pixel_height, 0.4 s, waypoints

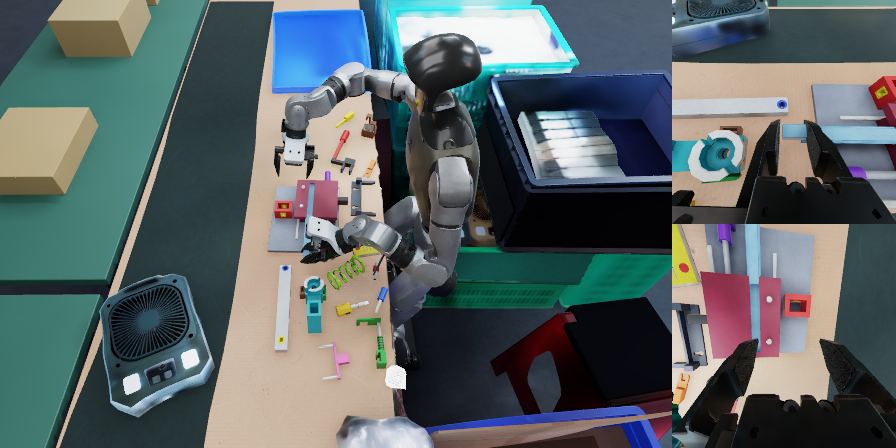R -108 832 814, -12 95 -29, -99 -13 0, 67. L -75 889 601, -80 60 2, 2 -1 100, 25. Camera 948, 0 79 61, 100 0 0

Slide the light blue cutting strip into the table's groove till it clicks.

R294174116500500500501 L304252059500500500475
